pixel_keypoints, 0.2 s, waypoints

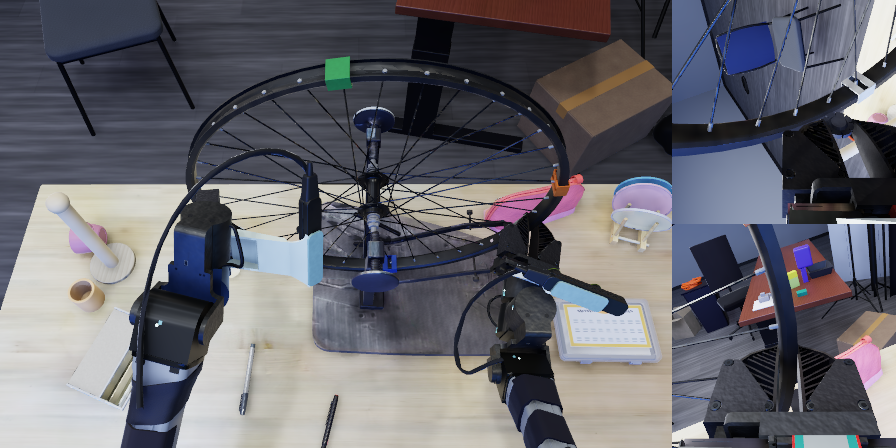R 332 -8 927, 27 -87 40, 94 34 9, 17. L -189 -20 821, -16 -49 85, 0 87 50, 28. Camera 1117, -3 -48 -88

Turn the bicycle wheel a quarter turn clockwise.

R675599518680498517696510519 L373544504377498502374461506
